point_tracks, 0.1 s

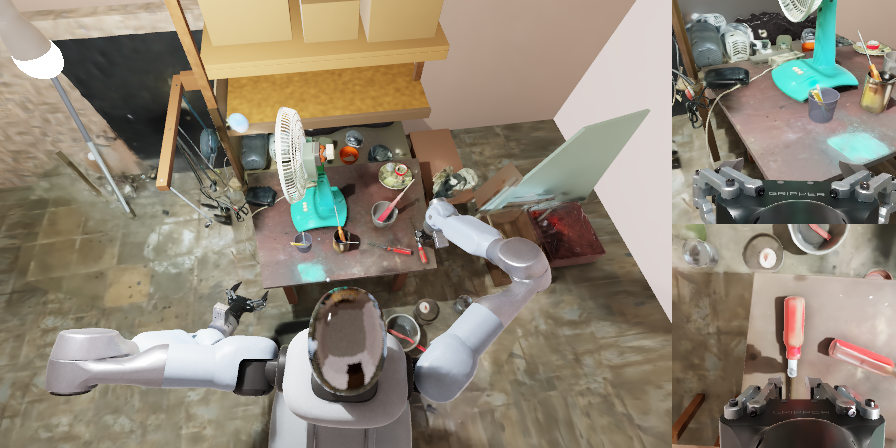R 349 71 1470, -2 33 95, -98 16 -8, 26. L -289 222 1274, 26 -44 86, 95 27 -15, 103. Camera 1353, -1 -49 -87
0: (428.3, 232.4, 1.357)
1: (425.9, 240.3, 1.472)
2: (415.2, 242.1, 1.468)
10: (238.5, 307.5, 1.171)
11: (271.1, 291.2, 1.265)
12: (239.6, 281.0, 1.284)

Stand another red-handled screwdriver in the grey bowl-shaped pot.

0: (427.2, 234.7, 1.374)
1: (424.8, 242.5, 1.489)
2: (414.5, 244.3, 1.486)
10: (238.6, 307.4, 1.171)
11: (271.2, 291.1, 1.265)
12: (239.6, 281.0, 1.284)
